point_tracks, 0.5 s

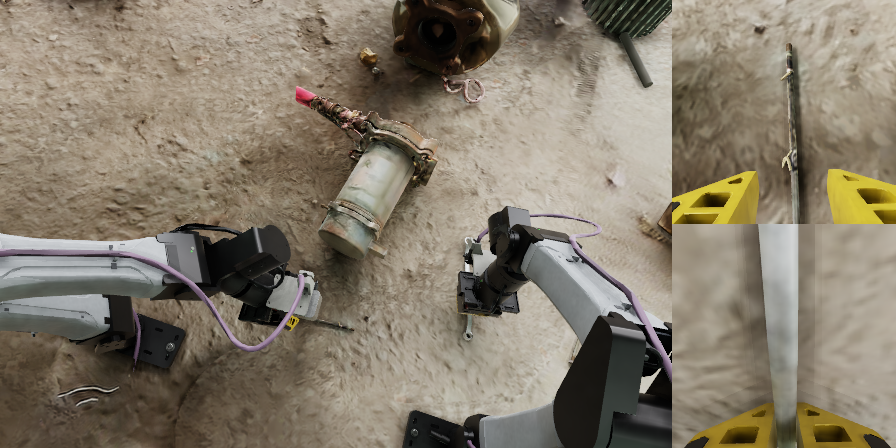R 259 165 754, -11 54 83, 99 15 3, 8. L -71 146 681, 54 47 70, -24 88 -41, 34. Camera 747, 9 -39 -91
0: (497.9, 283.2, 0.655)
1: (462.5, 308.1, 0.754)
2: (476.8, 310.2, 0.755)
10: (246.9, 282.5, 0.597)
11: (290.8, 322.7, 0.670)
12: (299.5, 292.7, 0.692)

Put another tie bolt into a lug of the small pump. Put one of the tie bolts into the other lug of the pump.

0: (497.9, 283.2, 0.655)
1: (458.4, 307.1, 0.754)
2: (481.1, 310.4, 0.756)
10: (246.8, 282.6, 0.597)
11: (290.7, 323.0, 0.669)
12: (299.5, 292.4, 0.692)
